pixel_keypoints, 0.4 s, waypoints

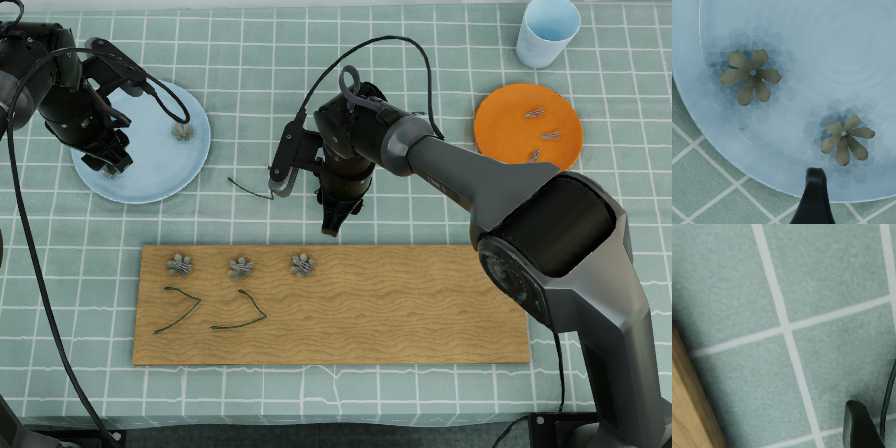R 5 -33 898, -8 32 95, 28 -90 33, 20. L -290 -90 852, -2 33 94, 74 63 -21, 43. Camera 847, 2 -34 -94

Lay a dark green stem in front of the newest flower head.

R512409502501474506505453498 L234320500284415500251369500
